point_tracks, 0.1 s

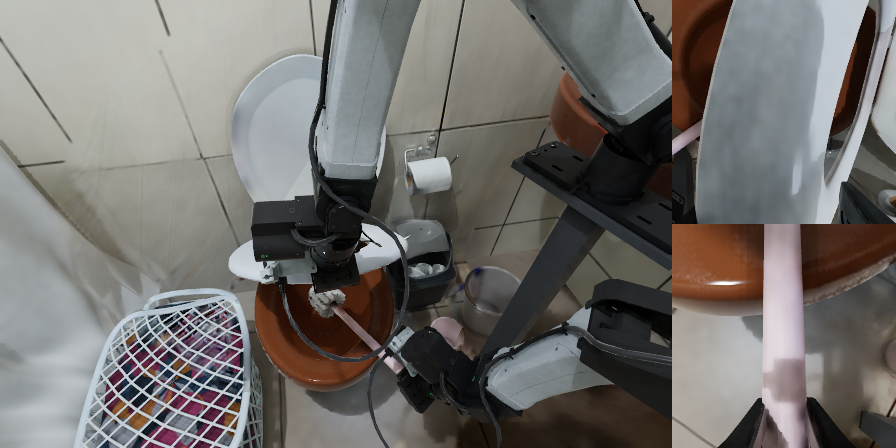R 139 305 710, -32 28 90, 75 -51 43, 20. L -15 71 587, -9 35 93, -22 -92 33, 53. Camera 1122, -4 -69 -72
0: (439.6, 381.6, 0.601)
1: (398.1, 380.9, 0.701)
2: (411.0, 367.4, 0.718)
10: (333.2, 245.5, 0.475)
11: (322.9, 246.0, 0.599)
12: (332.1, 287.7, 0.575)

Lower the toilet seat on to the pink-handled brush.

0: (440.0, 381.8, 0.602)
1: (402.3, 378.8, 0.705)
2: (408.8, 371.9, 0.714)
10: (332.9, 267.8, 0.486)
11: (323.5, 258.1, 0.610)
12: (330.6, 300.5, 0.591)
